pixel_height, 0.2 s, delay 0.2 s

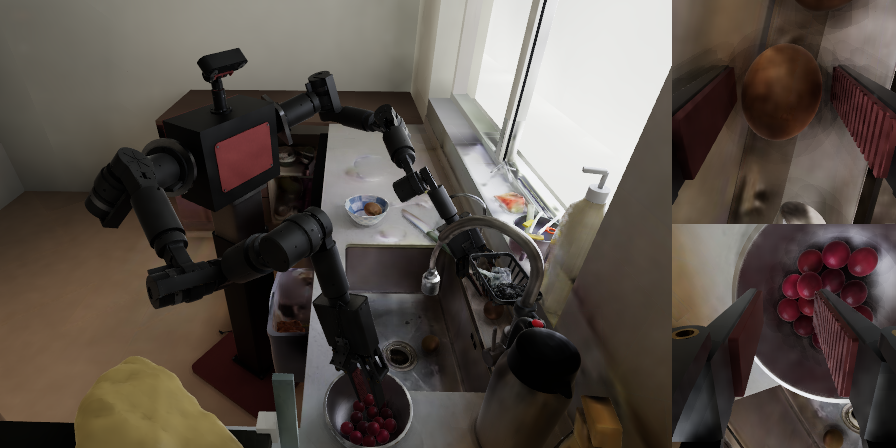R 64 695 445, 27 94 -21, -78 34 53, 31. L 432 790 843, 52 78 -34, -86 47 -22, 58. Camera 824, 0 57 82, 100 0 0

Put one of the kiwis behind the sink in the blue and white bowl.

R370396129500500500503 L489286034499501500489
